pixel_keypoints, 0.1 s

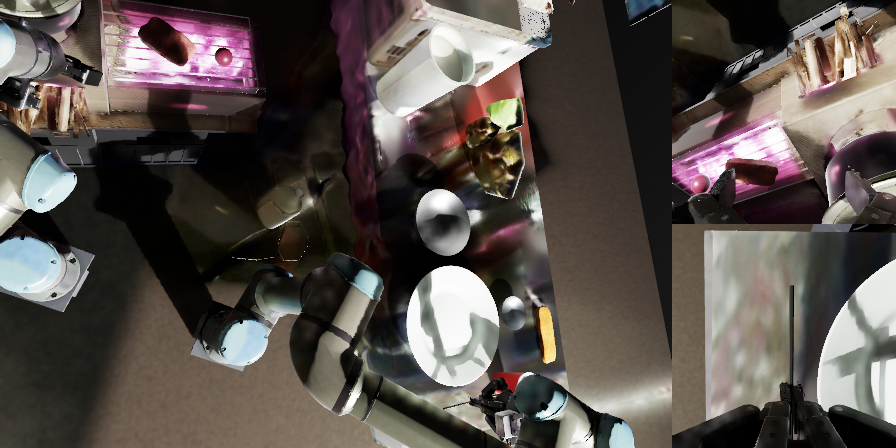R 326 410 954, -43 17 89, -8 -99 15, 4. L -510 -310 782, -22 -29 93, -86 -40 -33, 88. Camera 1276, 42 -17 -89

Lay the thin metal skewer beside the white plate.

R679781510638768509637757508 L205248500201233499265280501
